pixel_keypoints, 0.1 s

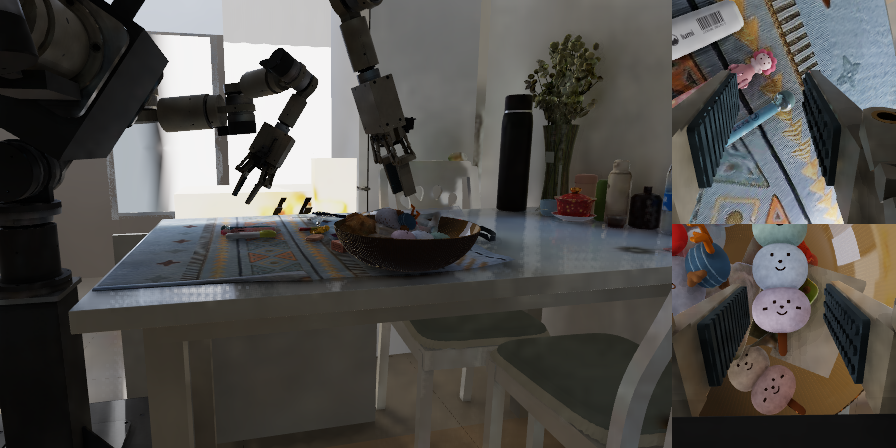R 114 -64 745, 32 91 26, 31 16 -94, 36. L -228 -71 1067, -51 86 3, -85 -51 12, 31. Camera 214, 0 -99 -17

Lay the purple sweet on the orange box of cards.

R545343500560442497572446503 L434396501401452500421469502
